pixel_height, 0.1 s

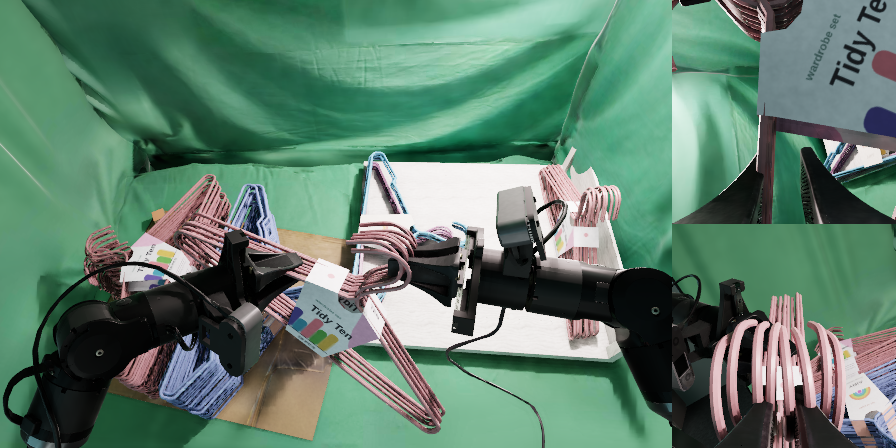R 38 422 219, -96 11 26, 28 44 86, 9. L -92 467 239, 79 39 48, -23 91 -35, 15. Camera 910, -7 84 54, 100 8 0

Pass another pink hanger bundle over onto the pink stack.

R401263489500499500537 L290269444500500499485
